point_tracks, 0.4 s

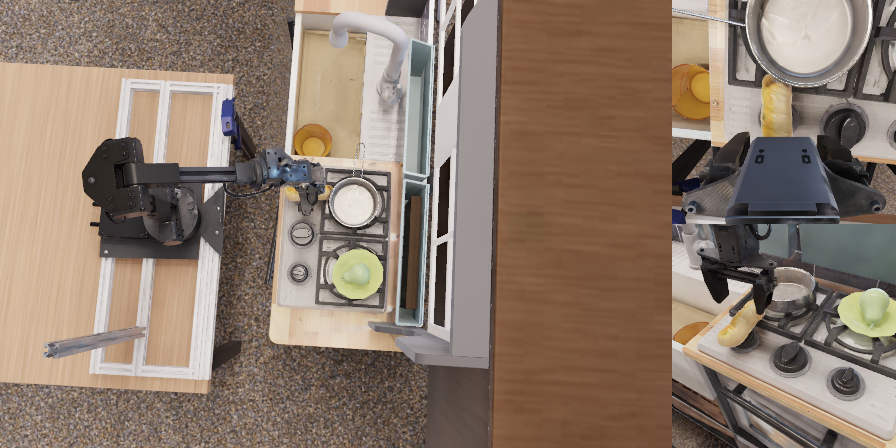R -58 -61 966, -2 12 99, 5 99 -11, 55. Camera 1033, 0 -13 -99
0: (302.9, 178.8, 0.847)
1: (304.6, 172.1, 0.971)
2: (306.1, 211.5, 0.962)

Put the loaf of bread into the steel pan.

0: (304.0, 180.2, 0.862)
1: (305.9, 173.3, 0.985)
2: (306.9, 212.5, 0.977)
